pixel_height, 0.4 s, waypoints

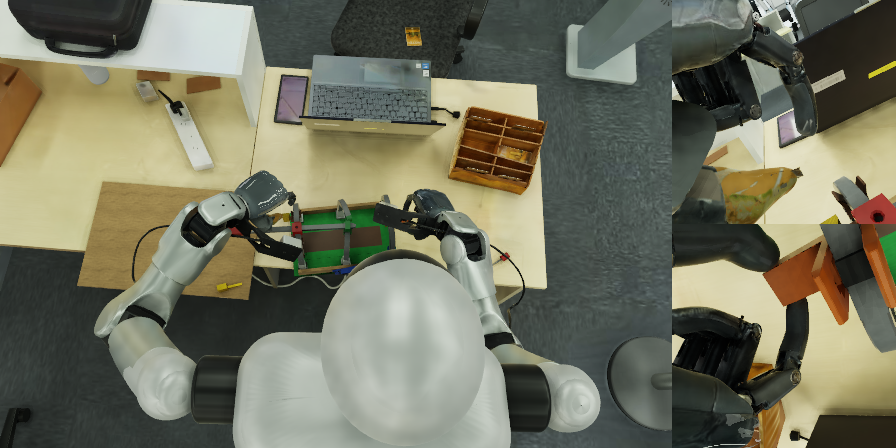R 167 1187 424, -36 93 -3, -7 0 100, 21, tips 28 113 124, 18 141 135, 2 107 74, -19 110 78, -39 109 74. L -116 1104 416, 14 98 14, -58 19 -79, 26, tips 55 -112 114, 58 -146 129, 28 -105 67, 7 -114 72, -12 -119 68. Camera 1323, 0 94 33, 100 0 0

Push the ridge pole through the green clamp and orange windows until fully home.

R407219136500501499479t499499501i500499499 L321205199523538534499t500500500i500501500
